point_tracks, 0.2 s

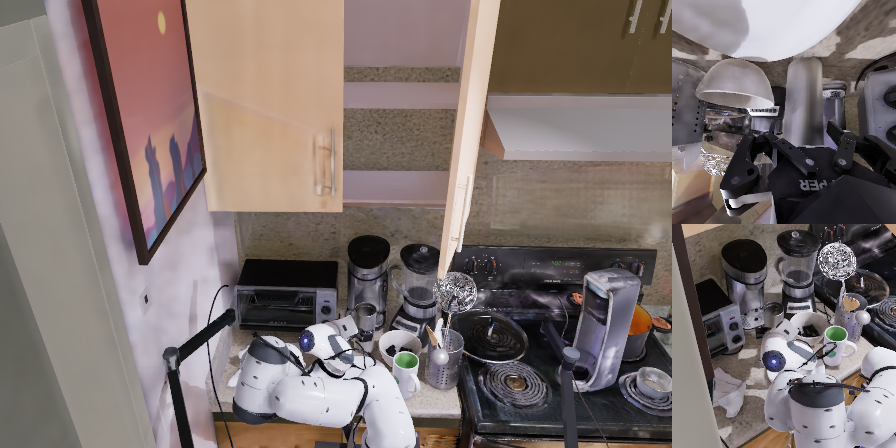R 95 379 1903, 55 5 83, -80 -27 54, 82. Camera 1397, 0 -87 -49
0: (344.5, 331.8, 1.803)
1: (373.8, 333.1, 1.875)
2: (350.8, 322.5, 1.931)

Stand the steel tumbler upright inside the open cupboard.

0: (345.0, 331.3, 1.829)
1: (373.5, 332.7, 1.903)
2: (350.9, 321.7, 1.957)
